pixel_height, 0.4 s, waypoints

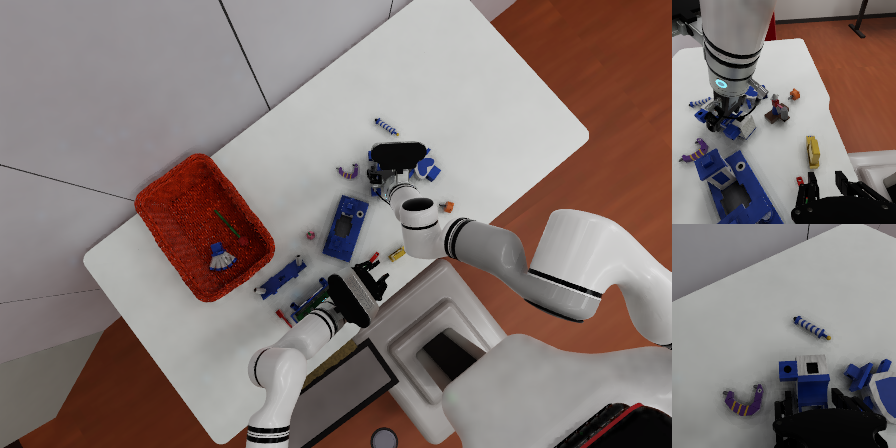R 120 801 208, -3 87 49, 100 0 7, 54. L 93 745 -36, 58 70 41, 58 0 -82, 28. Camera 825, 0 100 9, 100 0 0

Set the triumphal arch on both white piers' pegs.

R385169026501500502496 L379271080500499499501
